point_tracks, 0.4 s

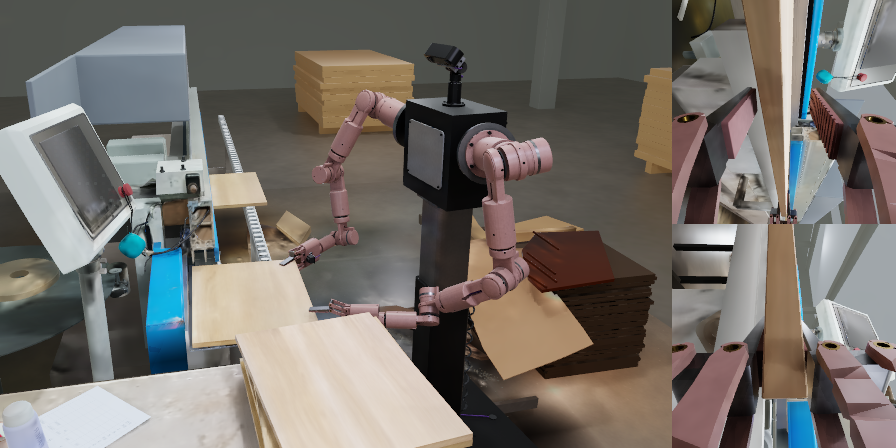R -178 147 2201, -53 28 -80, 1 -94 -34, 15. L -63 270 1843, -99 0 16, -5 -94 -33, 43. Camera 923, 0 -94 -34
0: (304.1, 255.5, 2.297)
1: (284.2, 271.3, 2.207)
2: (284.0, 261.9, 2.195)
10: (355.3, 318.8, 1.824)
11: (313.3, 307.8, 1.833)
12: (314.6, 327.4, 1.854)

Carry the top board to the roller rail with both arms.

0: (303.2, 253.1, 2.321)
1: (283.4, 266.8, 2.229)
2: (283.3, 261.4, 2.222)
10: (364.1, 317.1, 1.817)
11: (321.5, 307.3, 1.827)
12: (323.7, 327.4, 1.849)
